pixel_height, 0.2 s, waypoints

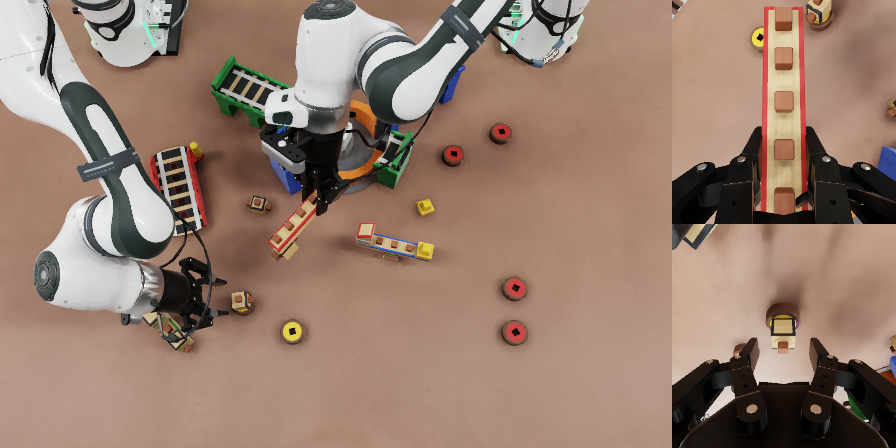R -245 974 184, 50 87 7, -13 0 99, 57. L -51 838 334, -10 89 -45, -69 26 67, 32. Camera 1059, -1 94 33, 100 1 0

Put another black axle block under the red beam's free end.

R225299072500500500500 L315203221500500500468
